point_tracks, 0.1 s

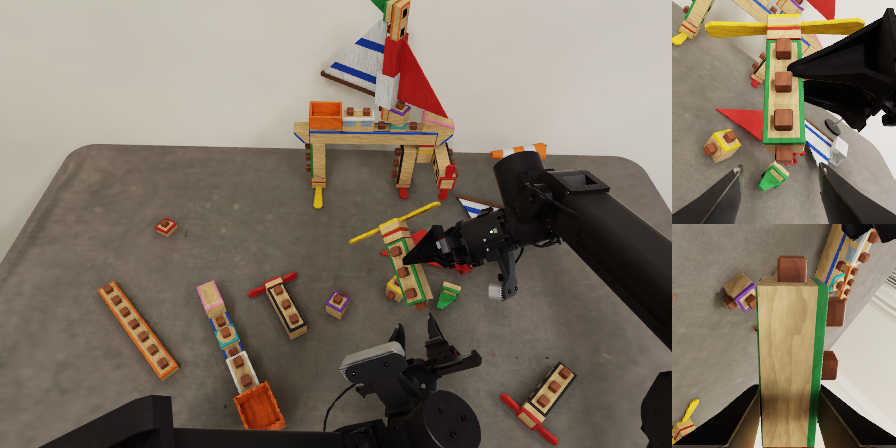R 116 51 659, -80 33 50, -54 -3 -84, 32. L 111 142 613, 17 -61 78, 79 -39 -47, 45. Camera 716, 1 -65 -76
0: (493.2, 232.3, 0.598)
1: (420.8, 257.9, 0.680)
2: (407.0, 259.0, 0.637)
10: (414.0, 408.0, 0.520)
11: (437.9, 320.3, 0.598)
12: (396.3, 333.6, 0.628)

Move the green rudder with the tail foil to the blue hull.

0: (492.5, 234.1, 0.600)
1: (416.1, 260.8, 0.667)
2: (410.9, 261.0, 0.650)
10: (414.1, 407.9, 0.520)
11: (437.9, 320.3, 0.598)
12: (396.2, 333.6, 0.628)
